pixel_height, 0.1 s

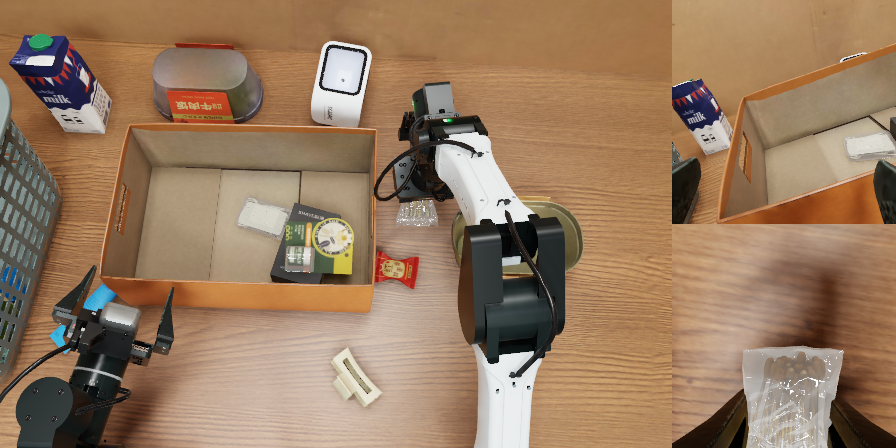R 137 906 409, -8 99 15, 99 6 11, 41. L -261 734 195, 19 10 98, 94 28 -21, 94. Camera 923, 0 93 36, 100 0 0

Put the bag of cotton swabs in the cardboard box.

R417176057506501502494 L132286189500500500500
